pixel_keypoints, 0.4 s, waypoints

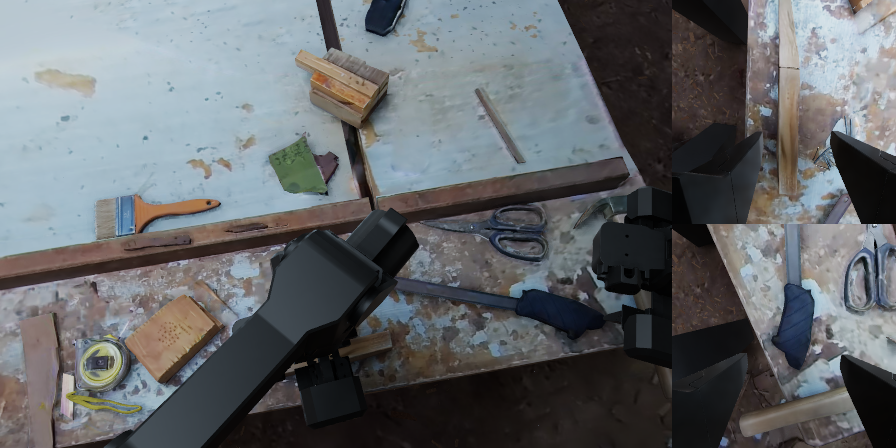R 325 77 619, -17 36 92, 23 -89 39, 63. L -30 143 629, -13 40 91, -25 -90 36, 45. Camera 748, 0 -40 -91

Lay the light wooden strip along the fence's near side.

R855553499776653498778547501 L491665648472660621484737620
